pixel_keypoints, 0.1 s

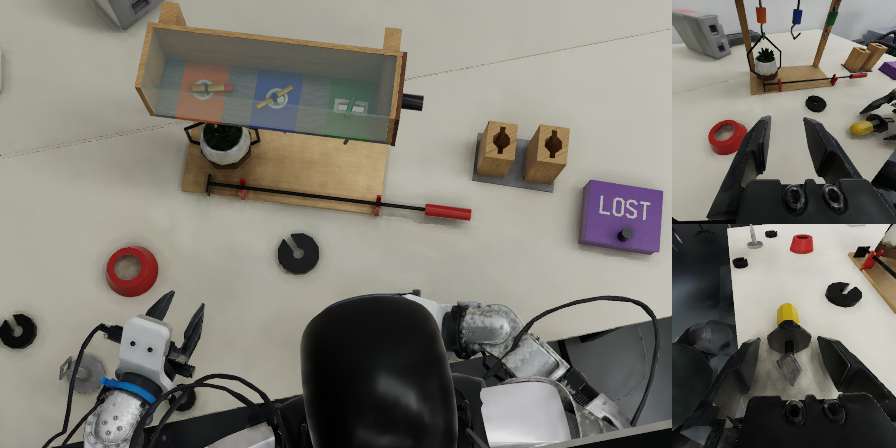R 41 139 1071, -88 5 47, 10 -95 28, 62. L -177 96 986, 32 -72 61, 94 33 -10, 33. Camera 1085, 0 -27 -96

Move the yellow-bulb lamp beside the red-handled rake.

R619664500528708500532618498 L304751500374634500328609500
